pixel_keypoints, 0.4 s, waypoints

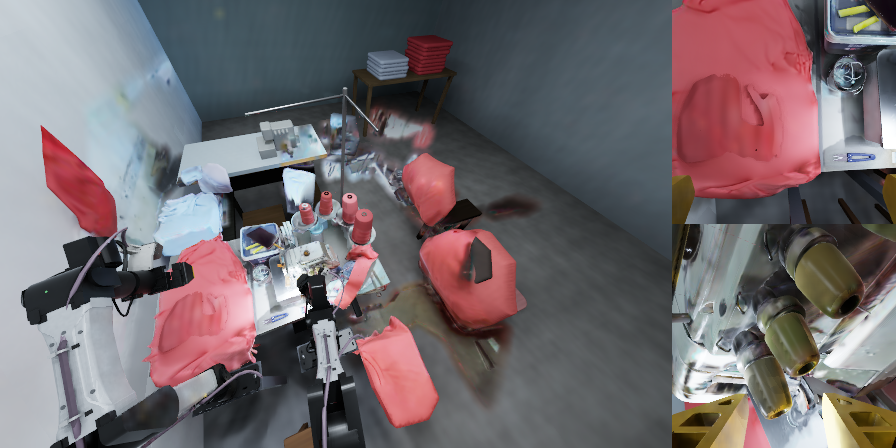R -120 232 821, -40 -23 89, 62 64 45, 37. L -475 157 564, -12 19 97, 95 -27 16, 94. Camera 976, 0 -60 -80

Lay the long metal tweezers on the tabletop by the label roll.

R482618472468583471477599477 L296589500
